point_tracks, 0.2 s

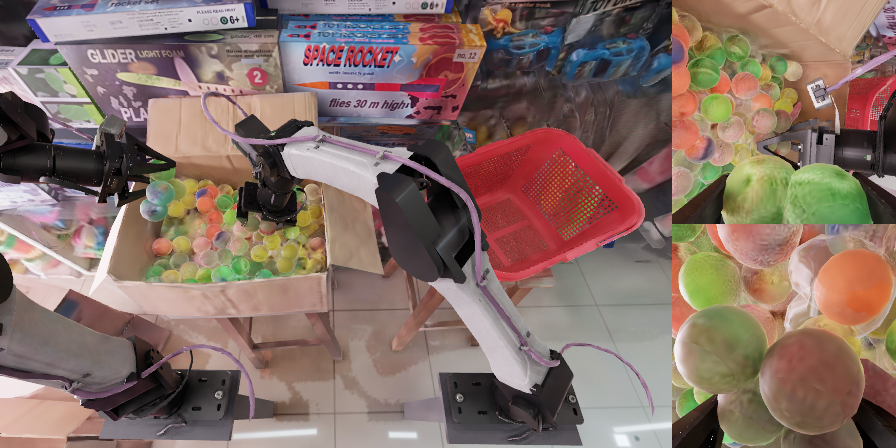R -160 -1 660, -42 53 74, 90 15 40, 63. L -305 -85 547, 68 -1 73, 62 -52 -59, 57. Camera 1421, -1 -52 -85
0: (275.9, 188.7, 0.571)
1: (240.1, 220.6, 0.643)
2: (279.4, 226.6, 0.677)
10: (72.4, 166.6, 0.459)
11: (168.4, 161.0, 0.524)
12: (155.2, 188.1, 0.569)

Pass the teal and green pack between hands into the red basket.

0: (276.7, 190.2, 0.577)
1: (237.6, 222.0, 0.646)
2: (285.7, 228.7, 0.685)
10: (72.5, 166.6, 0.459)
11: (164.8, 168.5, 0.536)
12: (158.5, 181.4, 0.558)
